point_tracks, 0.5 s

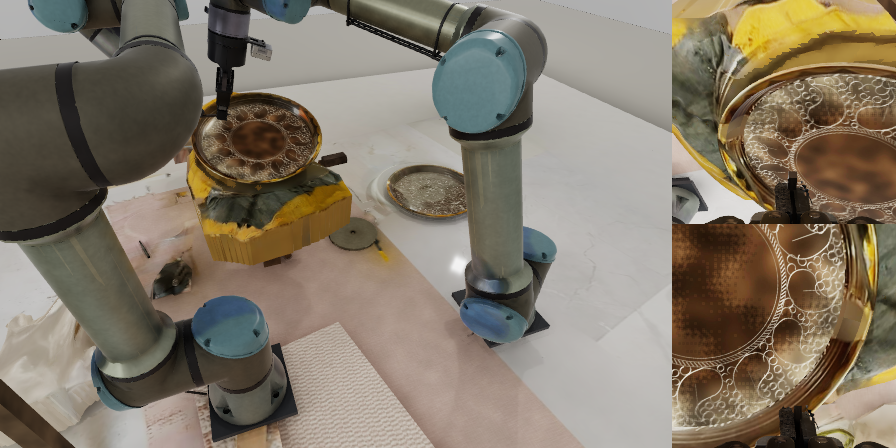R -253 -245 860, -25 77 59, 19 63 -75, 5. L -305 -247 847, 59 55 60, -19 -62 76, 4. Camera 810, 0 -77 -64
0: (226.4, 58.3, 0.789)
1: (222.2, 111.2, 0.869)
2: (221.9, 115.9, 0.850)
10: (148.7, 67.5, 0.775)
11: (197.1, 108.7, 0.856)
12: (196.2, 113.1, 0.838)

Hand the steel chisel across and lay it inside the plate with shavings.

0: (226.4, 58.4, 0.789)
1: (222.3, 111.9, 0.867)
2: (222.0, 115.6, 0.852)
10: (148.7, 67.5, 0.775)
11: (197.7, 105.9, 0.868)
12: (195.5, 116.0, 0.826)
